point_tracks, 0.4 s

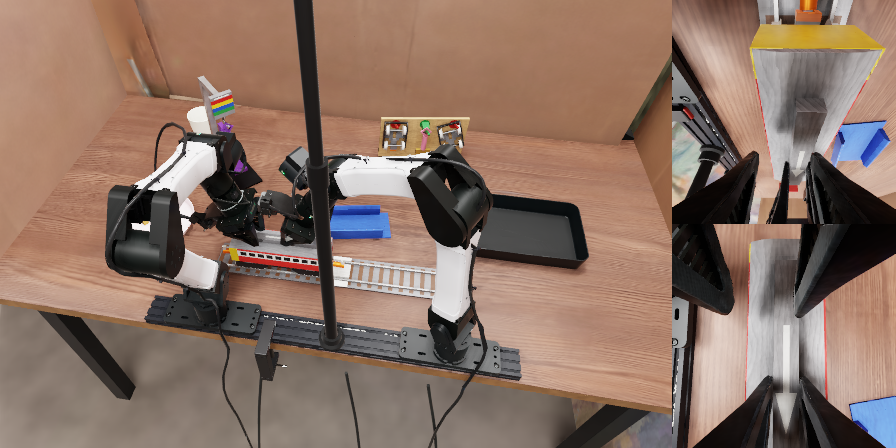R -109 31 1051, -49 52 70, 16 -74 65, 18. L -173 23 1033, 38 65 65, 15 -74 65, 38. Camera 919, 0 -66 -75
0: (311.2, 209.0, 0.966)
1: (284.9, 244.8, 1.038)
2: (288.7, 231.6, 1.063)
10: (227.3, 196.6, 0.955)
11: (260.1, 224.6, 1.052)
12: (253.1, 244.8, 1.015)

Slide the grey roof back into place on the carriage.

0: (312.0, 208.7, 0.965)
1: (285.0, 243.2, 1.039)
2: (288.5, 231.3, 1.061)
10: (227.2, 196.6, 0.955)
11: (259.8, 225.4, 1.051)
12: (253.4, 243.9, 1.016)
